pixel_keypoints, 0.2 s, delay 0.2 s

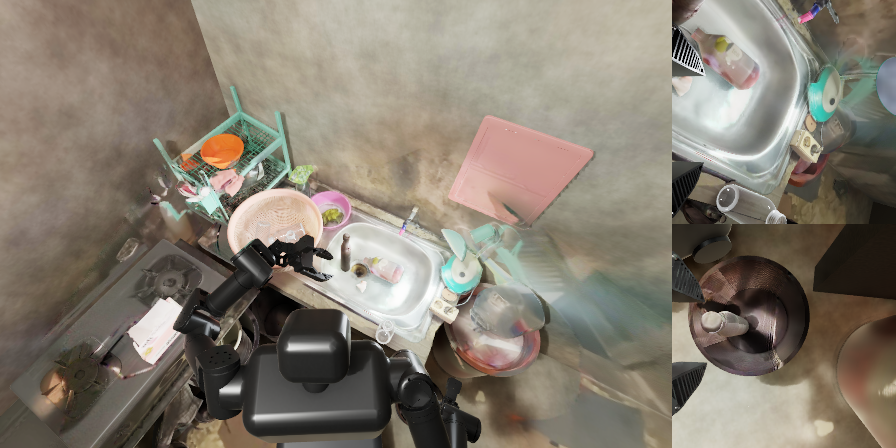R 421 762 1412, 8 38 92, 91 35 -23, 47. L -17 159 1241, 81 30 50, 2 84 -54, 67. Camera 2046, -1 -54 -84

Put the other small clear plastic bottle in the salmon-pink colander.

R607779500592767501610781499 L490589495516626484519587489
